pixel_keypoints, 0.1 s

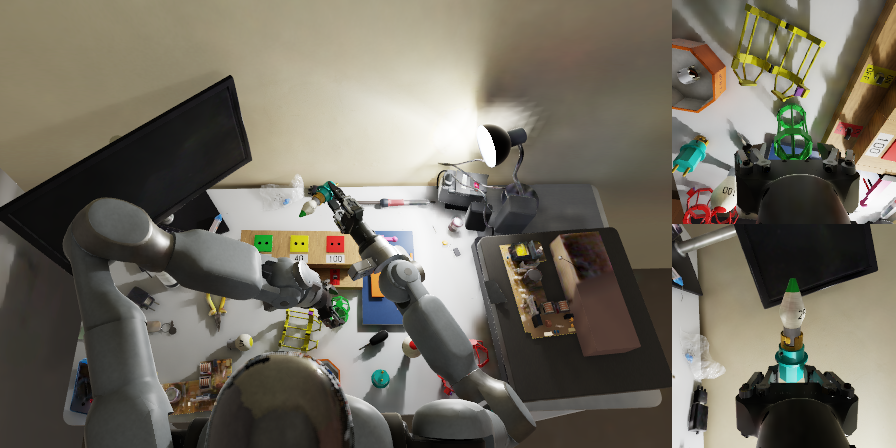R -19 -86 1238, -56 -76 34, 29 -56 -78, 34. L 9 215 1263, 40 33 86, -23 -87 44, 76. Camera 1305, 2 -44 -90

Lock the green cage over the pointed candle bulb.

R520503500492453490494445511 L484611502501610495506640509
